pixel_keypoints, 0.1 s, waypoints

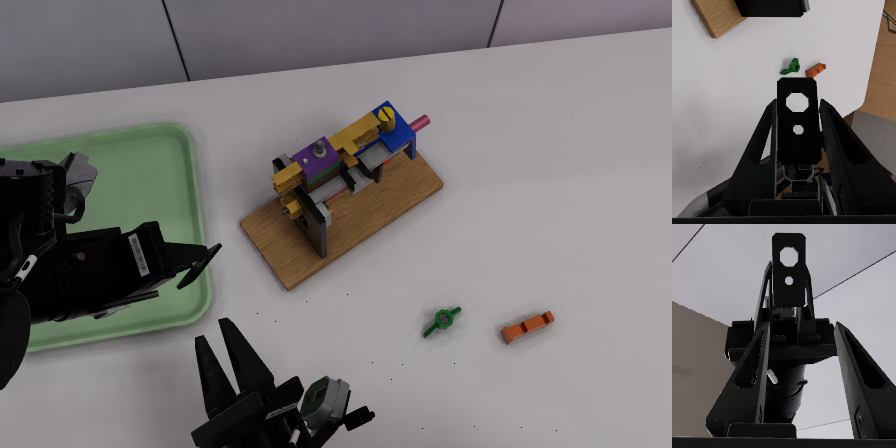R -110 104 698, -42 -87 25, -60 47 65, 40. L -131 37 715, 64 -12 76, 68 -37 -63, 25. Camera 912, 0 -36 -93

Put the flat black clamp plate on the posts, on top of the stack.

R508801497453598477435631503 L280533503399494512384494490
